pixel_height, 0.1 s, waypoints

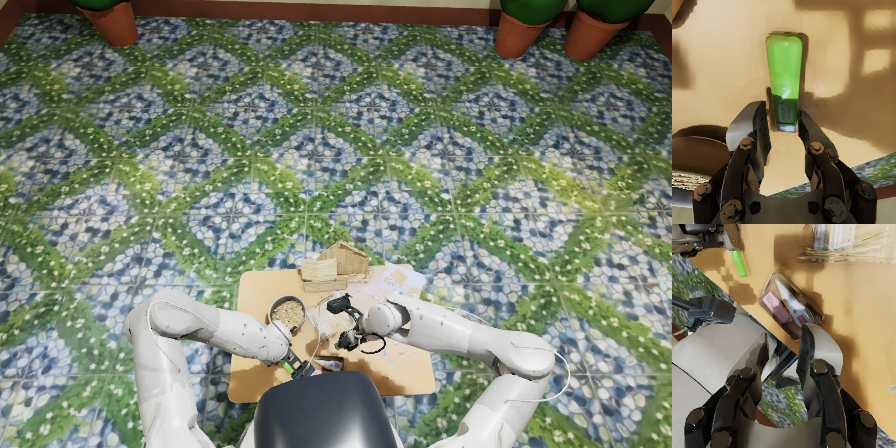R 35 1153 229, -51 85 -13, 74 51 45, 26. L -155 1263 213, 0 100 1, -69 1 -73, 27. Camera 1275, 2 87 49, 100 -2 0

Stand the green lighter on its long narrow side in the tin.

R341345123500500500499 L281357012500500500488
